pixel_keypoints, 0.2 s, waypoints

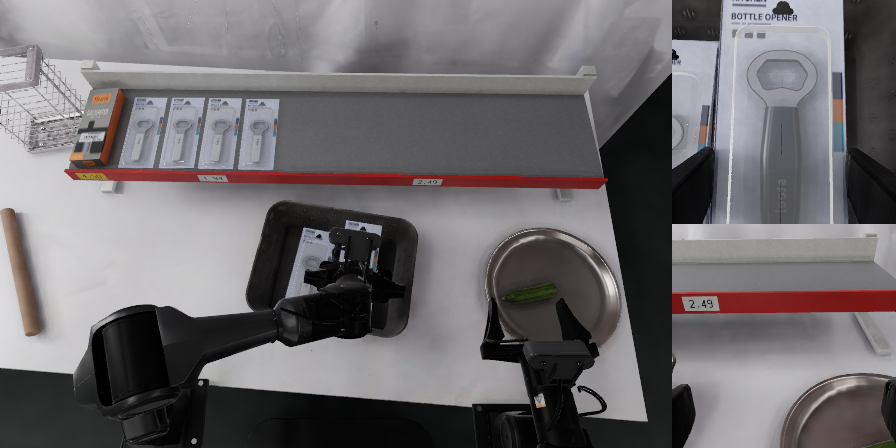R 298 130 704, 1 -82 58, 100 0 -2, 98. L 36 90 804, 9 -9 99, 99 15 -7, 68. Camera 881, -1 -40 -92

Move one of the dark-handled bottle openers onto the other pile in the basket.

R710742500 L518601494545583495500571495
